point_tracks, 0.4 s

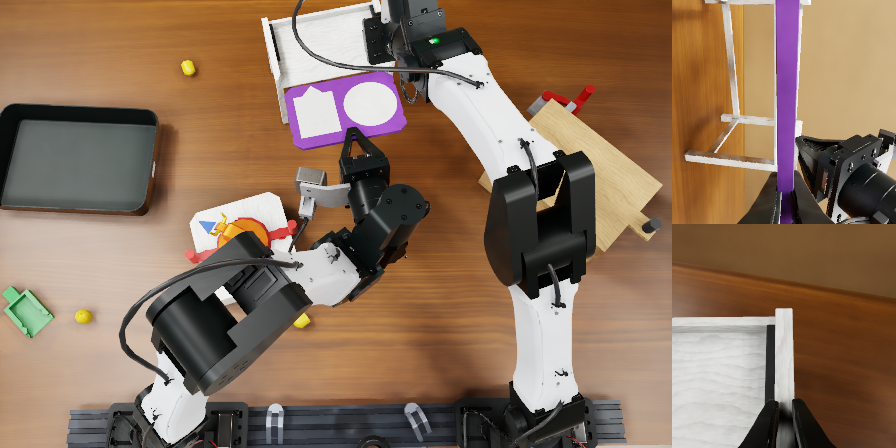R 77 -309 892, -17 -46 87, 97 -21 8, 10. L 26 -128 837, -21 -88 43, -4 -43 -90, 7. Camera 903, 0 -30 -95
0: (405.9, 40.3, 0.788)
1: (375.7, 28.5, 0.891)
2: (394.0, 25.0, 0.894)
10: (372.9, 207.8, 0.786)
11: (353.4, 131.7, 0.825)
12: (353.6, 142.0, 0.849)

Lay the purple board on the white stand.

0: (405.6, 41.3, 0.790)
1: (378.6, 29.9, 0.895)
2: (391.0, 27.6, 0.896)
10: (373.1, 203.2, 0.790)
11: (355.5, 127.9, 0.830)
12: (355.5, 137.4, 0.852)
